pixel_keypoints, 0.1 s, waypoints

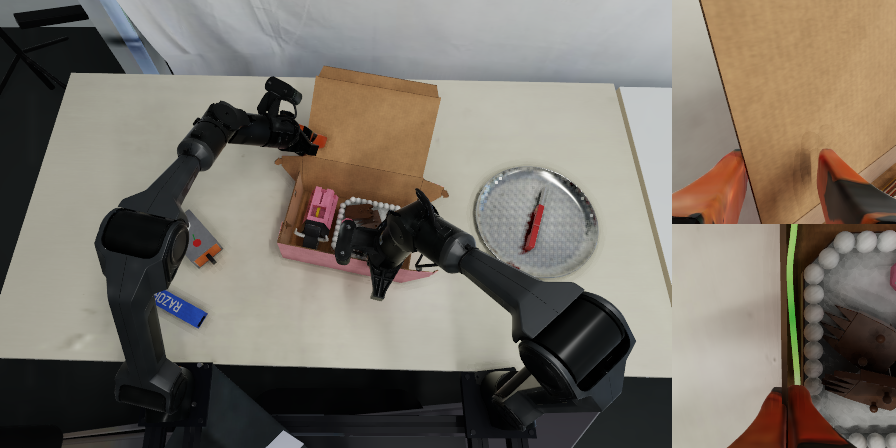R 76 78 829, -16 36 92, 21 -90 39, 3. L -47 -181 892, 68 -6 73, 66 49 -57, 39. Camera 885, 0 -37 -93

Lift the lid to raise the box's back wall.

R556530501539566503540553500 L421410455476436466466393449
